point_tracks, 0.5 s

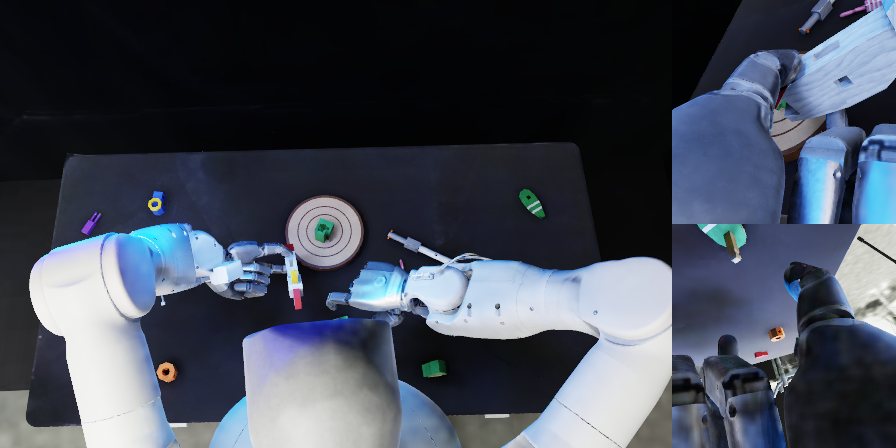R 28 174 1118, -31 48 82, 72 68 -12, 58, tips -53 -61 203, -52 -131 203, -26 -75 100, -5 -78 94, 13 -85 83. L -93 72 1172, 98 -10 14, -3 68 73, 33, tips -44 76 196, -46 121 198, -25 76 99, -4 79 94, 15 84 84. Camera 1231, -1 -36 -93
0: (374.5, 292.6, 1.019)
1: (336.1, 302.7, 1.123)
2: (366.4, 331.9, 1.113)
3: (-0.053, -0.061, 0.203)
4: (-0.052, -0.131, 0.203)
5: (-0.026, -0.075, 0.100)
6: (-0.005, -0.078, 0.094)
7: (0.013, -0.085, 0.083)
10: (226.7, 267.6, 1.155)
11: (288.9, 269.1, 1.191)
12: (288.2, 251.8, 1.153)
13: (-0.044, 0.076, 0.196)
14: (-0.046, 0.121, 0.198)
15: (-0.025, 0.076, 0.099)
16: (-0.004, 0.079, 0.094)
17: (0.015, 0.084, 0.084)

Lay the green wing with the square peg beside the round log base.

0: (369.4, 293.4, 1.050)
1: (331.2, 305.3, 1.151)
2: (358.5, 337.3, 1.134)
4: (-0.052, -0.130, 0.203)
10: (226.7, 267.6, 1.155)
11: (288.7, 263.8, 1.179)
12: (288.5, 257.3, 1.165)
14: (-0.045, 0.120, 0.198)
